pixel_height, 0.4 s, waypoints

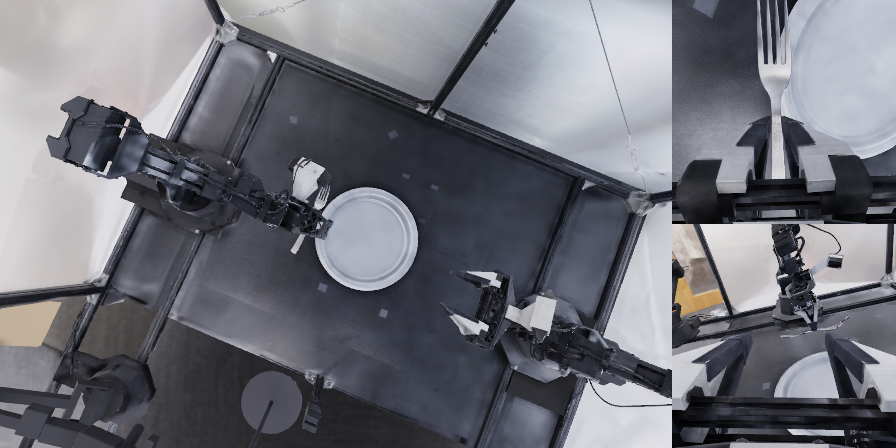R 225 772 -62, -91 -5 41, 39 23 89, 61. L -57 934 97, 26 96 5, 86 -21 -47, 8. Camera 1027, 0 100 8, 100 0 0

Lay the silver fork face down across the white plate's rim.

R424274189471505516480 L348216168486514443492
